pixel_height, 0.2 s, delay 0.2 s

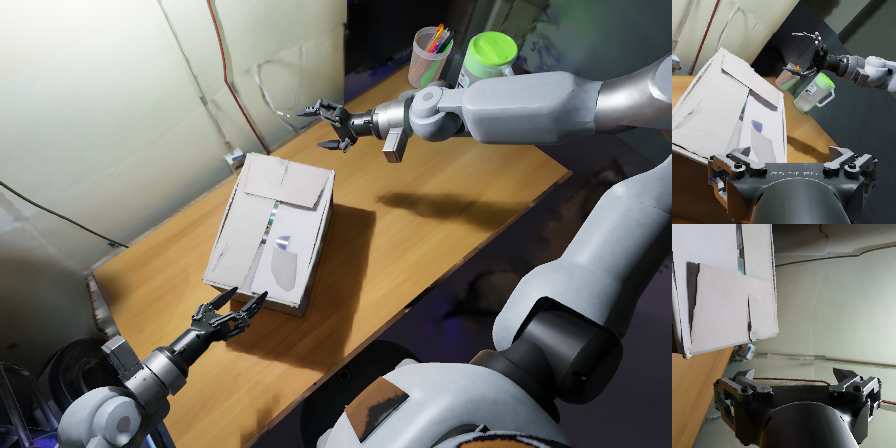R -68 649 505, -88 43 22, -41 -90 10, 102. L -164 670 147, 56 37 74, 73 -65 -23, 101. Camera 963, 0 92 39, 100 0 0

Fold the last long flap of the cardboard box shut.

R306131315500500500499 L252289296501500500501
